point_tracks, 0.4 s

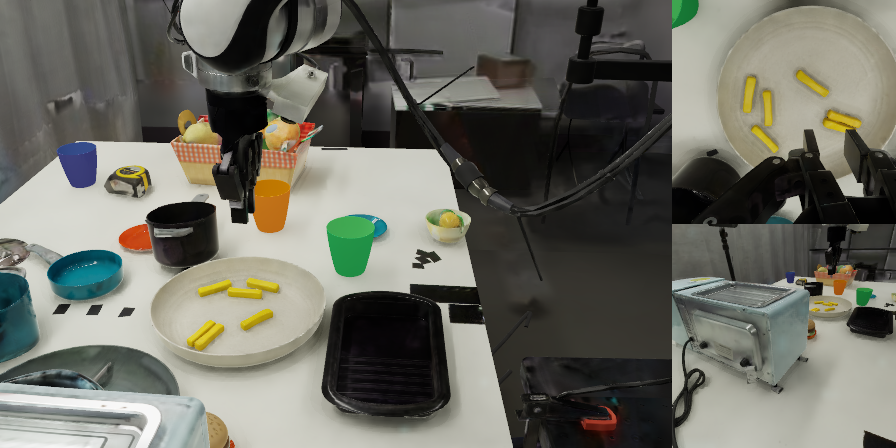R -123 -19 867, -1 88 47, -17 46 -87, 26. Camera 566, 0 -89 -46
0: (237.8, 122.5, 0.811)
1: (248.2, 201.7, 0.888)
2: (237.8, 217.2, 0.847)

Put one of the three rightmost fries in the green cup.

0: (206.6, 148.2, 0.900)
1: (219.2, 218.8, 0.976)
2: (208.4, 233.5, 0.934)
